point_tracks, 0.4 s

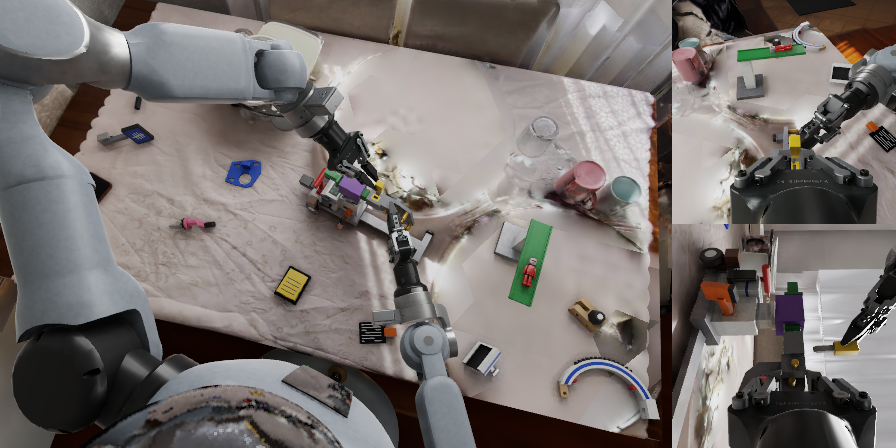R 117 -31 939, -18 -93 32, 2 -33 -94, 29. L 81 -79 879, 62 57 54, -51 82 -27, 13. Camera 1011, 0 -35 -94
0: (403.3, 262.7, 0.900)
1: (388.8, 213.5, 0.962)
2: (391.8, 205.2, 0.916)
10: (339.6, 145.1, 0.814)
11: (372.1, 191.1, 0.875)
12: (380.0, 178.3, 0.884)

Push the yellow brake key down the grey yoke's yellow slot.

0: (403.4, 262.7, 0.900)
1: (389.8, 211.2, 0.949)
2: (391.0, 207.8, 0.930)
10: (338.6, 147.2, 0.822)
11: (372.4, 190.2, 0.884)
12: (377.2, 182.4, 0.890)
